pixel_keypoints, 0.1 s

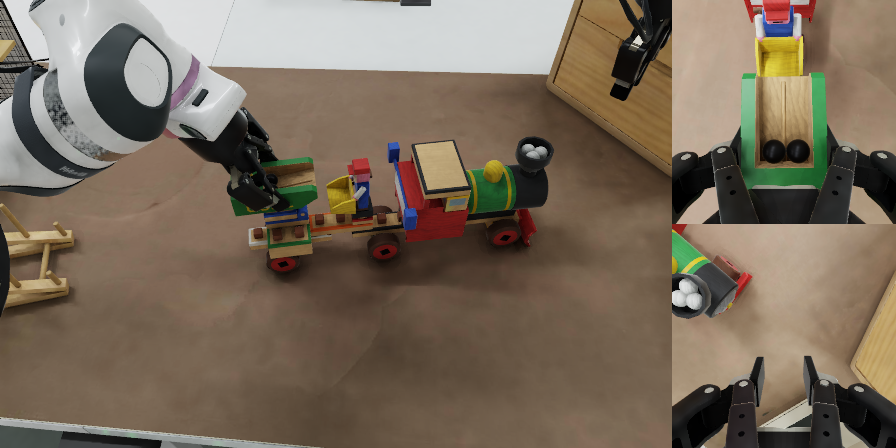R 387 -187 696, 4 61 79, 67 -61 43, 37. L -78 -51 723, 50 48 72, 11 79 -60, 63. Camera 703, -4 -61 -79

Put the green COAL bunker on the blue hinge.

R830163500779307498799274501 L389363502447459518445424485
